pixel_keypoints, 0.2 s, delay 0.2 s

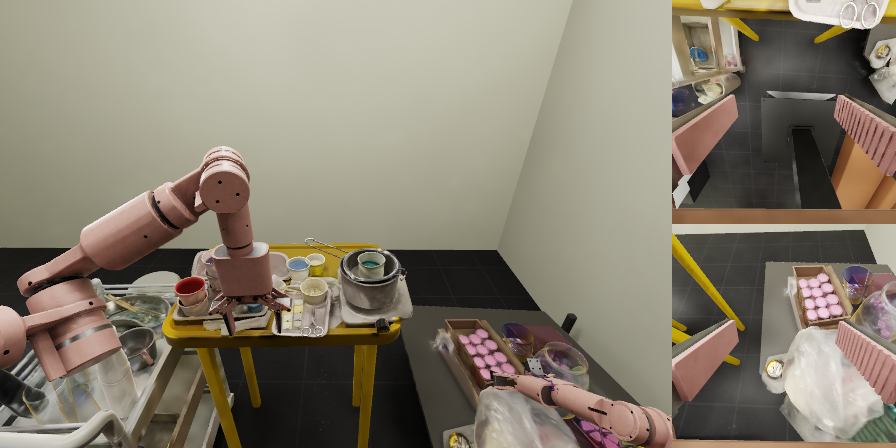R 439 382 813, -3 23 97, 100 3 3, 81. L -152 205 612, 1 87 50, 100 -4 4, 81. Base. Camera 610, 0 -87 -50

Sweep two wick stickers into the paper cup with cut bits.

R702742500652723500691724500 L412588500448658500395662500 B519494500
